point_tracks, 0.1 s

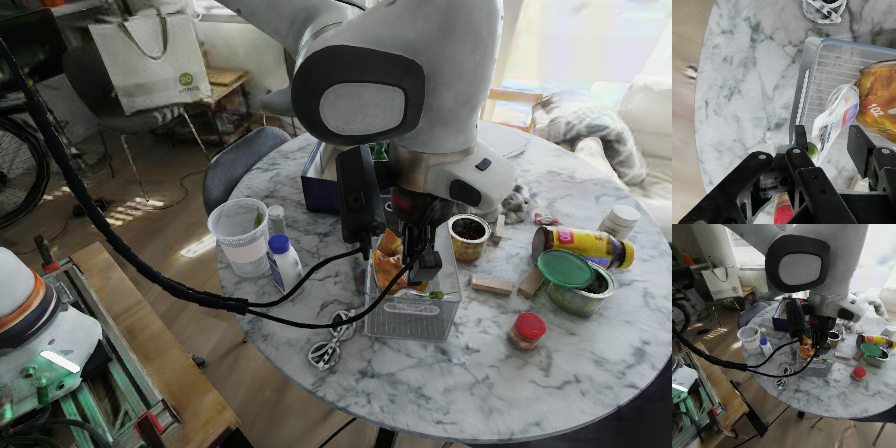R 110 65 490, 5 74 67, -2 -67 74, 36. Camera 571, -5 -72 -69
0: (422.2, 204.5, 0.409)
1: (415.6, 284.7, 0.469)
2: (408.2, 254.5, 0.510)

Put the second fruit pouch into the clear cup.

0: (440.4, 219.1, 0.415)
1: (432.2, 294.9, 0.478)
2: (422.2, 264.4, 0.518)
